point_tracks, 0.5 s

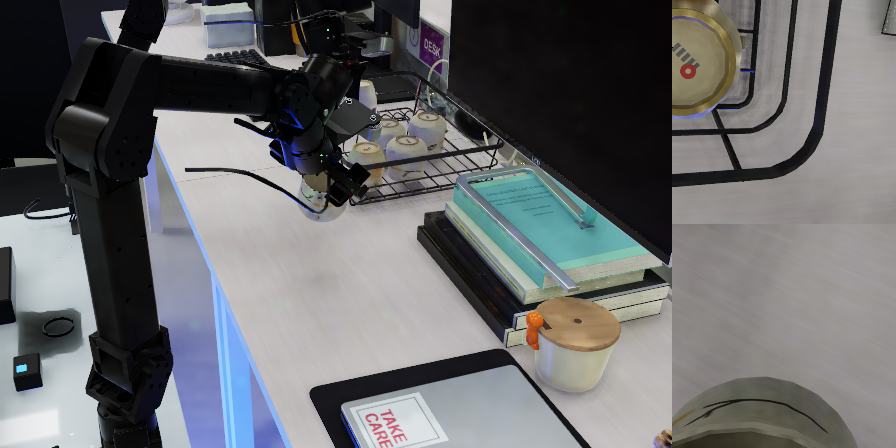R -14 -57 1163, 20 37 91, 72 57 -39, 66. L 8 -189 1334, 26 94 22, 42 10 -90, 87. Camera 674, 0 -87 -50
0: (306.3, 144.7, 1.055)
1: (304.4, 167.2, 1.180)
2: (347.9, 200.9, 1.146)
10: (321.5, 34.3, 1.307)
11: (355.1, 106.7, 1.285)
12: (327.3, 108.4, 1.382)

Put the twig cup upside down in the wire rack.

0: (331.8, 134.3, 1.080)
1: (329.1, 126.3, 1.202)
2: (358.9, 159.2, 1.196)
10: (311.3, 23.1, 1.315)
11: (350.9, 80.5, 1.260)
12: (318.0, 105.1, 1.351)
